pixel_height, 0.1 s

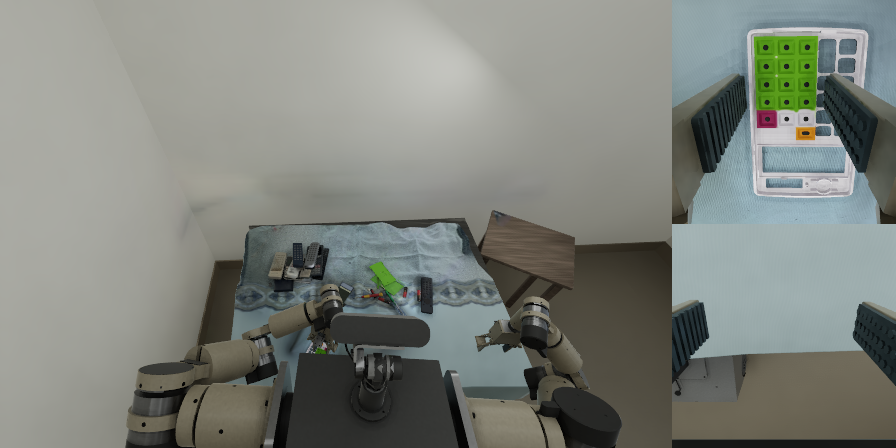R 534 1065 387, 1 100 0, 100 -1 -3, 76. L -33 1156 413, -9 98 -20, -91 0 42, 44. Camera 1183, 1 75 66, 100 -2 0

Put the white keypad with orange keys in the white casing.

L321349039500500500498
